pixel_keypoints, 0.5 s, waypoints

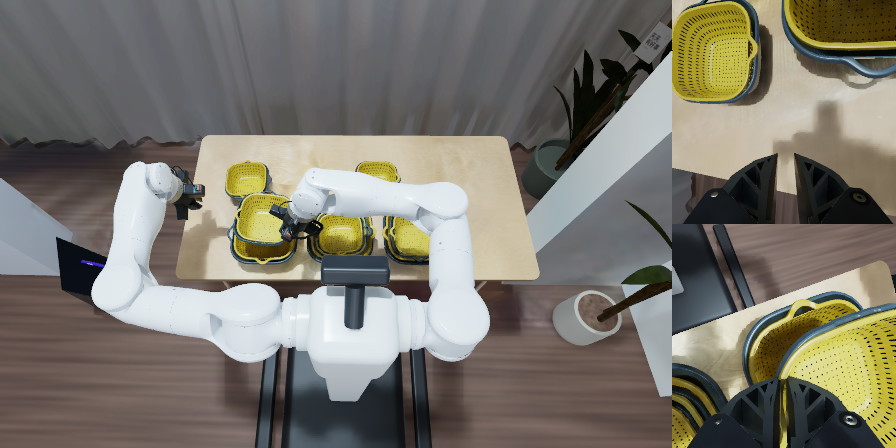R -144 30 1186, -36 47 81, -87 -48 -11, 3. L -433 -66 1264, 19 18 96, 6 98 -20, 12. Camera 1240, 0 -46 -89

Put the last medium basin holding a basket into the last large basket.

R461485503452517502447513503 L342455500364476500364462500
